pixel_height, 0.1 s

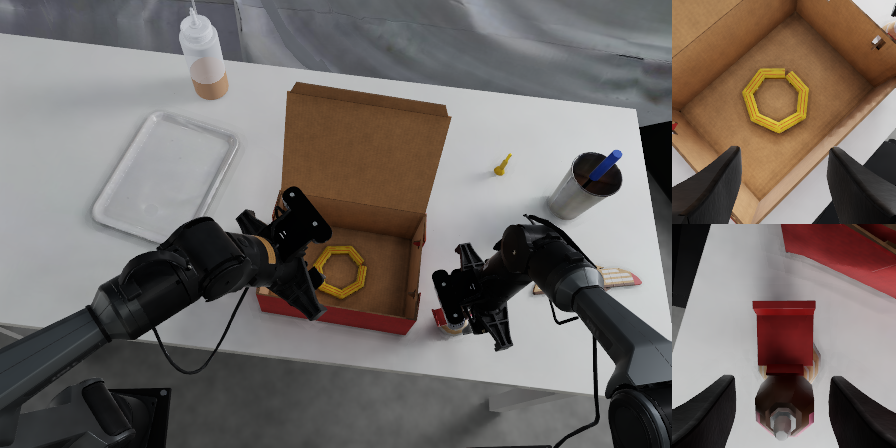R 239 783 208, -13 99 -10, -25 6 97, 52. L -13 657 238, 40 87 29, 60 0 -80, 51. Camera 851, 4 91 41, 100 -5 0

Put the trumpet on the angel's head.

R464314068499499499506 L304264194500500500501
